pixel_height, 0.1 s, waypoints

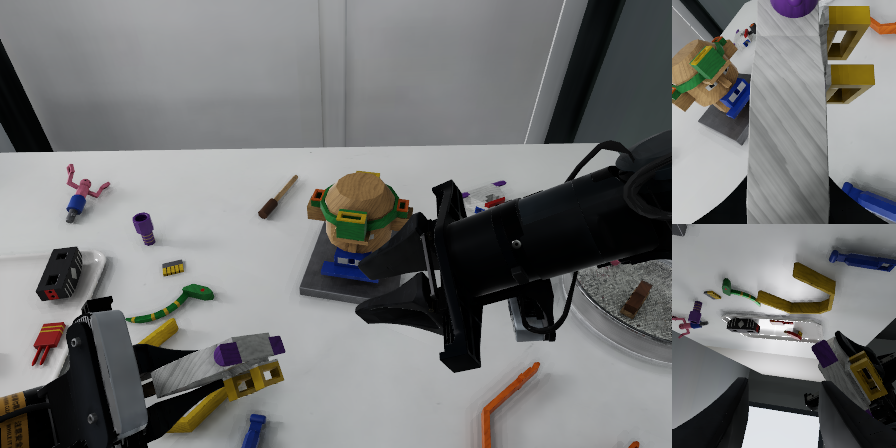R 30 290 257, -80 58 16, -12 10 -99, 36. L -120 357 223, 70 40 59, 37 51 -78, 20. Camera 470, -1 65 76, 100 1 0

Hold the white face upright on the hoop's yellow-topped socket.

R406264191531497497499 L238340137480483478480
